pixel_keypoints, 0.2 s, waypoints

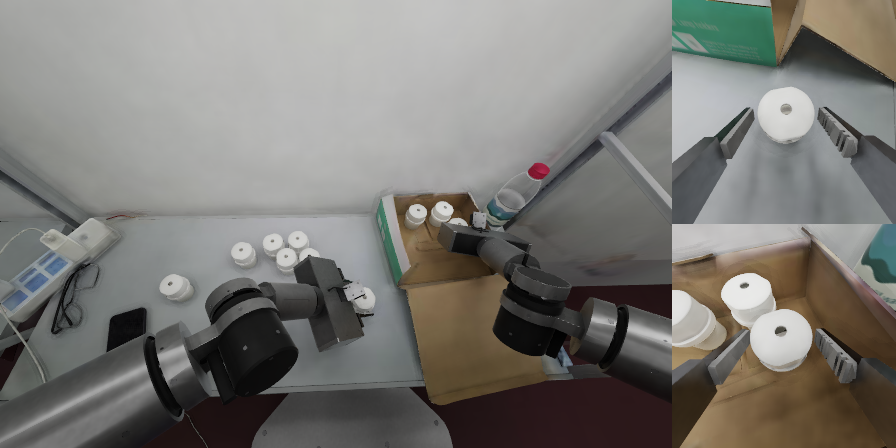R 304 9 629, 9 -24 97, 99 17 -5, 56. L 53 157 527, 60 22 77, 35 79 -50, 59. Camera 584, 4 -54 -84

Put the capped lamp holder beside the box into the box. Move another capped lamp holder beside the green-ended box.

R649526473611500477639506478 L486612474531636481517587477
